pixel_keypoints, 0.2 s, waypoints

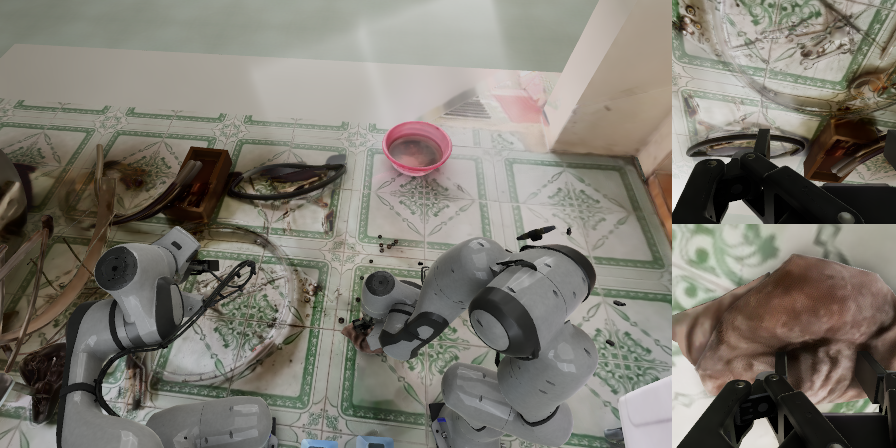R 119 320 1231, 4 52 85, -94 30 -14, 58. L -346 108 962, 0 11 99, -100 8 -1, 88. Camera 1241, -2 -56 -83

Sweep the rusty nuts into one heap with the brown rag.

R530668479540685474516687482 L339566500336569500382563500
